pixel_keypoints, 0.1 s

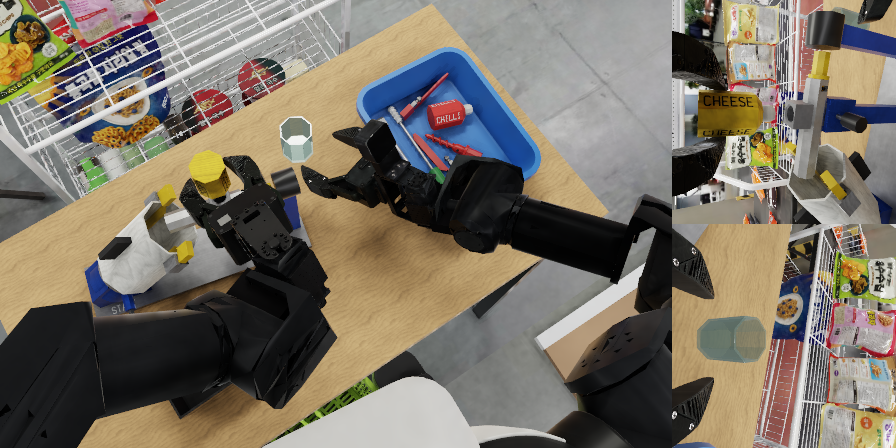R -31 -127 1122, -66 -38 65, 65 -71 26, 79. L -165 -66 846, -49 -48 73, -82 53 -20, 47. Camera 1077, 0 -34 -94

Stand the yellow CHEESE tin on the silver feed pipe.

R530425500463423500502362501 L410495516369438520383426509
